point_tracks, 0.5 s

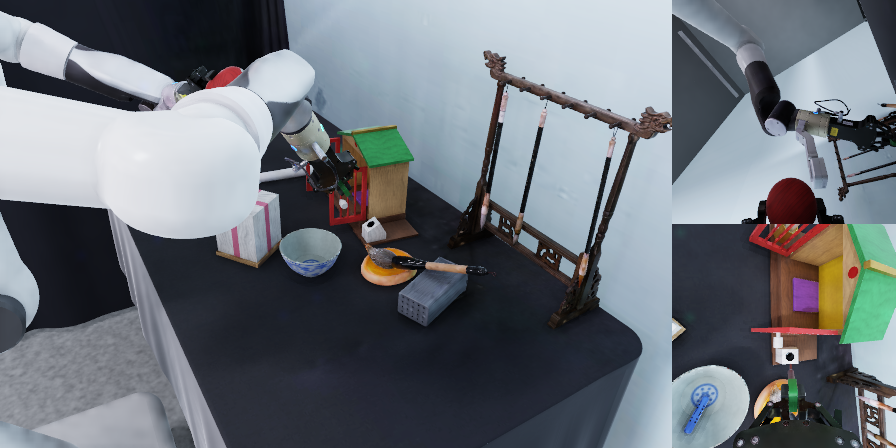R 11 -68 983, 35 41 84, 81 -58 -5, 9. L -206 -242 984, 66 10 -75, 54 62 56, 56. Camera 621, 0 -84 -54
0: (317.0, 151.1, 0.882)
1: (335.6, 190.8, 0.983)
2: (348.6, 181.5, 0.982)
10: (191.0, 95.1, 1.074)
11: (235.3, 105.6, 1.006)
12: (207.2, 73.4, 0.963)

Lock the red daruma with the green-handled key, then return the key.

0: (315.2, 152.7, 0.934)
1: (343.1, 197.8, 1.017)
2: (351.6, 191.2, 1.016)
10: (190.9, 95.0, 1.074)
11: (233.4, 103.4, 1.003)
12: (209.1, 75.5, 0.966)
